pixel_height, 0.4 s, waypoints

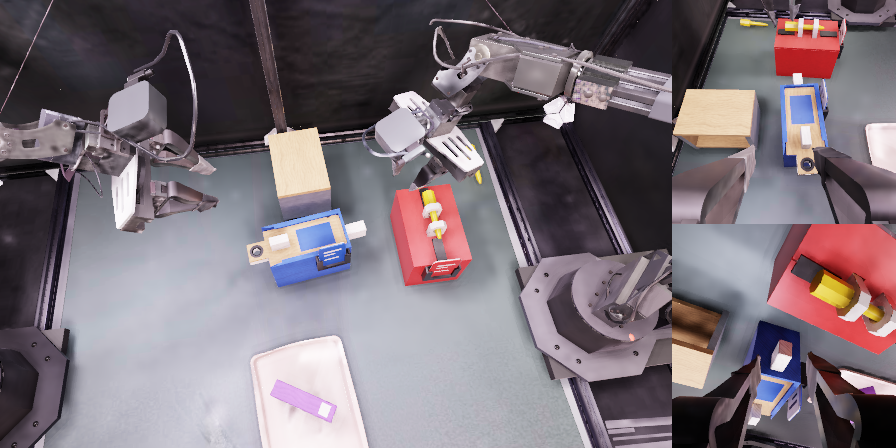R 105 564 353, -34 92 -20, 59 4 -81, 32. L -167 475 288, 70 69 17, 22 1 -98, 40. Camera 732, 0 90 44, 100 0 0

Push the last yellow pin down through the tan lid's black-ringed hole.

R433160170506480495499 L207190251498501501499
